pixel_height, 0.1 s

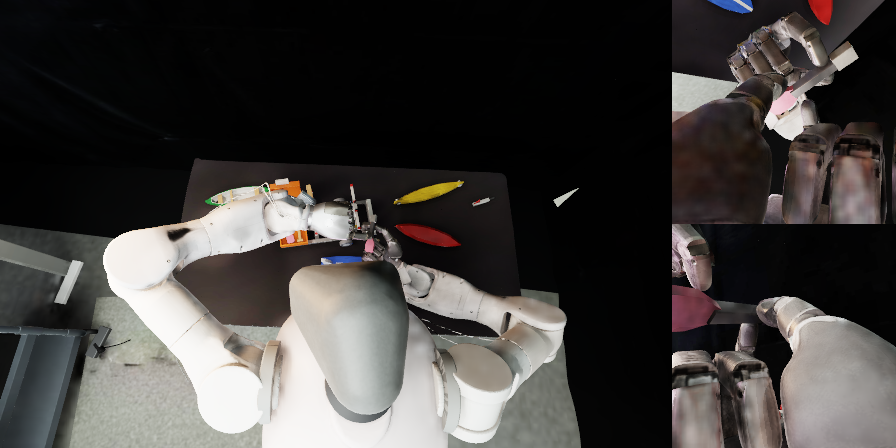R 107 897 318, -25 -85 47, 91 -37 -20, 8, tips -39 -89 189, -36 -106 193, -20 -80 98, 0 -81 92, 18 -88 81. L 64 877 290, 58 79 21, 82 -56 -14, 23, tips -41 80 190, -39 115 195, -16 79 100, 3 80 94, 21 85 83. Camera 1156, 0 94 34, 100 0 0

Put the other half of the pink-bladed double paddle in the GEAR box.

R373225259500500500492t500500500i500500500 L366233286500506499502t500500500i500500500m500500500
